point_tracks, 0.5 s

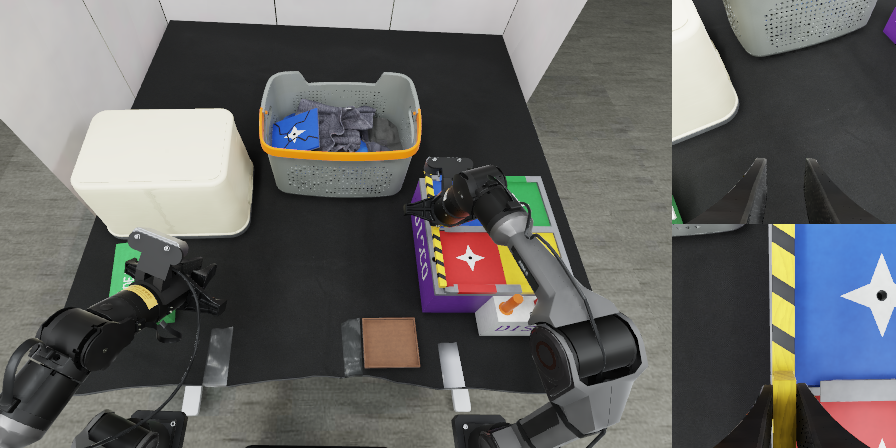R 207 -13 798, -2 19 98, 100 2 2, 11. L -215 71 632, 30 -27 91, 91 36 -19, 20. Camera 857, 2 -50 -87
0: (456.1, 203.7, 0.681)
1: (429.5, 217.6, 0.798)
2: (444.5, 217.9, 0.799)
10: (149.5, 301.4, 0.523)
11: (214.2, 272.3, 0.629)
12: (193.5, 263.0, 0.636)

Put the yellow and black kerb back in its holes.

0: (456.2, 205.2, 0.687)
1: (431.7, 219.7, 0.804)
2: (441.3, 219.9, 0.805)
10: (149.6, 301.3, 0.523)
11: (214.4, 272.3, 0.629)
12: (193.6, 262.9, 0.636)
